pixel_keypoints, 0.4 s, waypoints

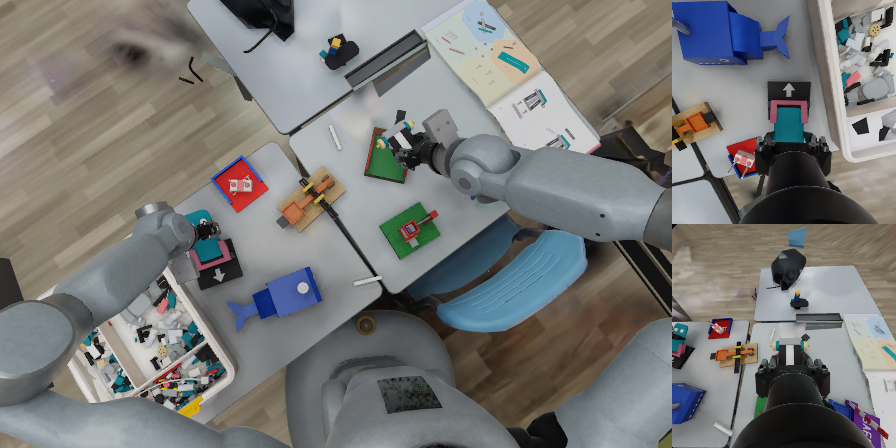R 146 -174 1004, -28 -28 92, 82 -57 8, 51. L -325 29 1118, -4 2 100, -94 34 -5, 68. Camera 1165, 0 -15 -99

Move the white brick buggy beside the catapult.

R565448485536439489547426485 L354518501358523501377514500
